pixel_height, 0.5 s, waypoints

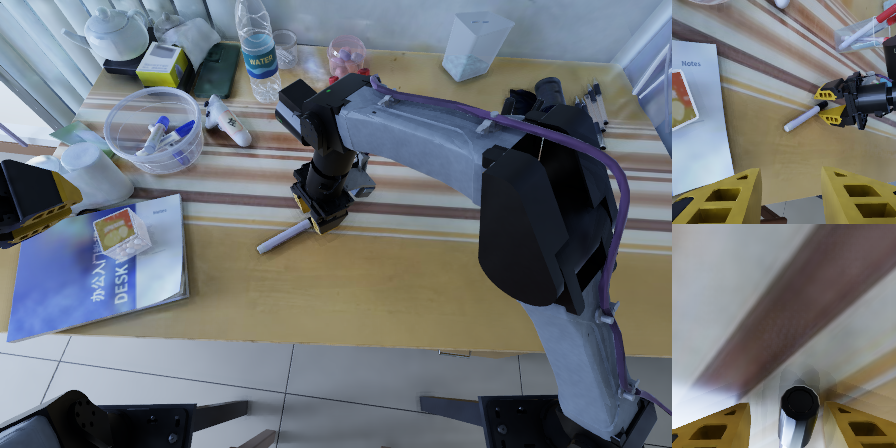R -32 532 272, -22 97 -14, 57 1 -82, 33. L -297 329 185, 51 70 51, 74 -65 15, 27. Camera 545, 1 90 43, 100 -1 0

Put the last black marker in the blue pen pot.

R315217014499500499467 L063201216500500500499
